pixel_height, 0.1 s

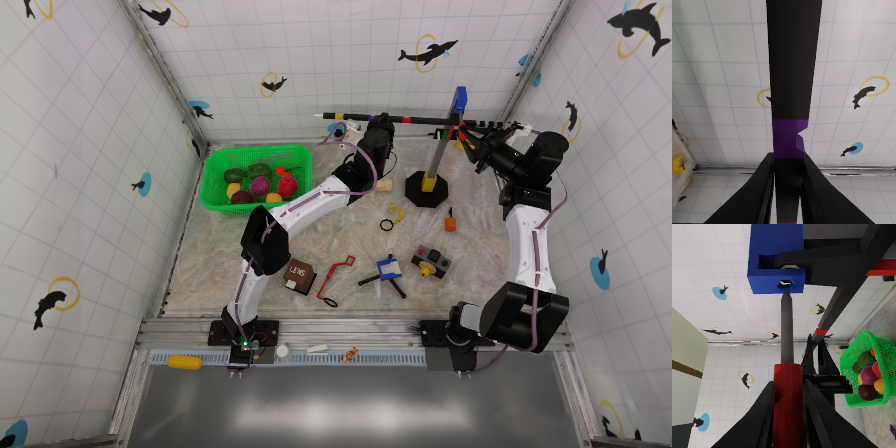R 280 545 555, -64 0 77, -1 100 0, 16. L 108 598 667, 24 1 97, 0 -100 1, 14. Camera 945, -3 87 50, 100 4 0

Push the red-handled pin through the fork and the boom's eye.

R464132401500500500484 L384118350500500499486
